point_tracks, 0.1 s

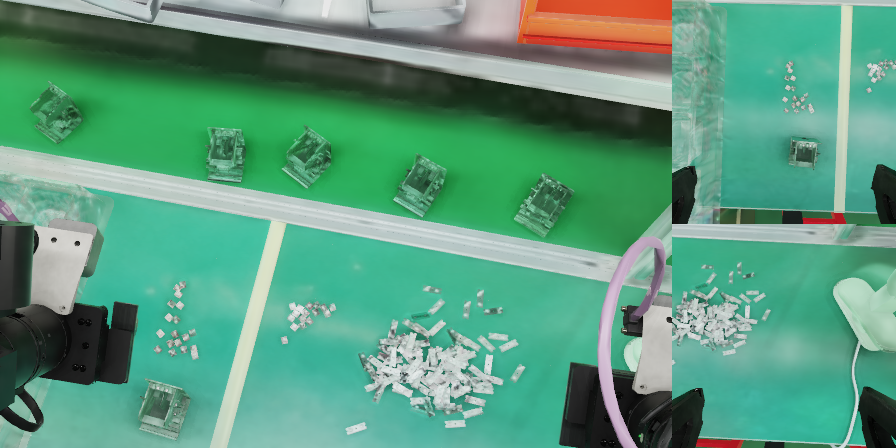R 254 151 659, 6 -3 100, 99 13 -6, 80. L -239 90 702, 7 -4 100, 99 15 -6, 90. Camera 948, 0 -42 -91
0: (677.6, 439.8, 0.539)
1: (567.1, 387.9, 0.662)
2: (681.6, 404.0, 0.656)
10: (18.1, 345.9, 0.582)
11: (137.7, 328.8, 0.698)
12: (24.6, 310.7, 0.705)

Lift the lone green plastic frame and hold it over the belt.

0: (626.4, 419.5, 0.566)
1: (534.4, 376.7, 0.688)
2: (634.6, 389.7, 0.683)
10: (45.7, 364.5, 0.599)
11: (146.8, 324.7, 0.720)
12: (31.2, 326.4, 0.716)
